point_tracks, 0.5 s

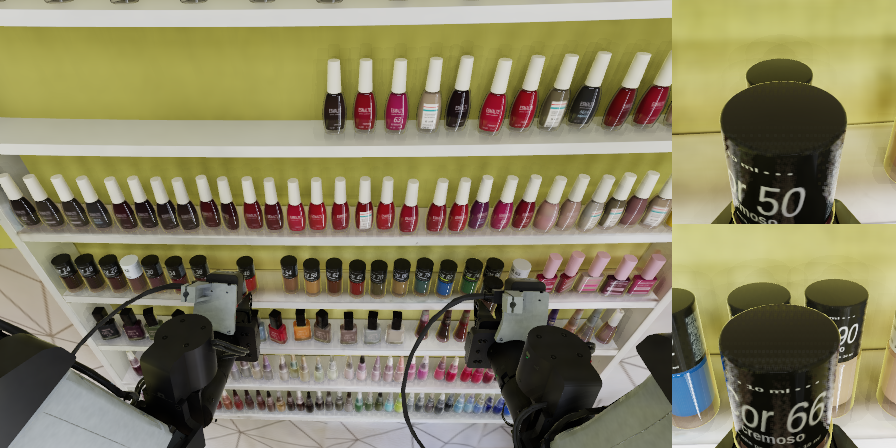R 229 124 574, 3 -49 87, 100 0 -3, 28. L -151 118 588, 7 -48 88, 100 5 -5, 28. Camera 505, -1 -77 -63
0: (518.9, 372.5, 0.470)
1: (472.0, 306.1, 0.575)
2: (504.0, 306.4, 0.573)
10: (210.2, 362.1, 0.483)
11: (253.2, 301.3, 0.587)
12: (222.7, 299.5, 0.590)

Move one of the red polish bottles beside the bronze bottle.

0: (518.7, 372.5, 0.470)
1: (475.3, 306.2, 0.575)
2: (500.5, 306.4, 0.574)
10: (240.6, 367.2, 0.478)
11: (272.0, 303.4, 0.583)
12: (247.8, 302.9, 0.583)
